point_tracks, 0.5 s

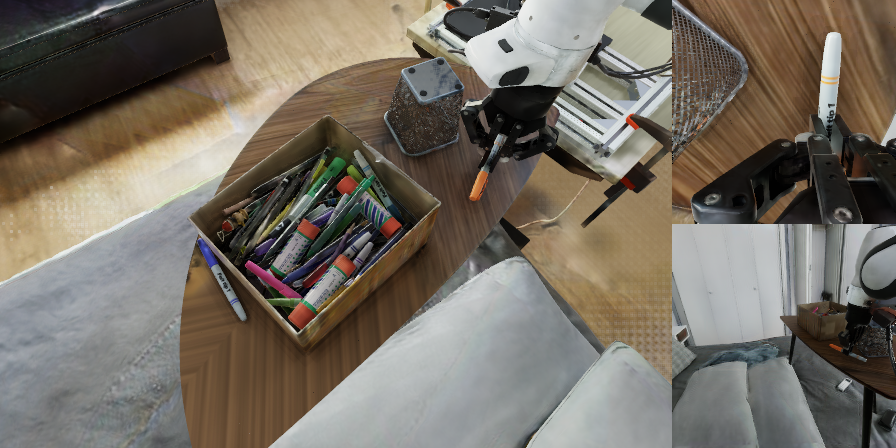R 227 -93 661, -6 55 83, 89 41 -21, 11. Camera 581, -1 -45 -89
0: (522.2, 97.0, 0.561)
1: (479.4, 157.1, 0.664)
2: (499.3, 165.0, 0.658)

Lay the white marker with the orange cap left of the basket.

0: (521.8, 111.5, 0.569)
1: (482.7, 170.5, 0.670)
2: (495.5, 175.7, 0.666)
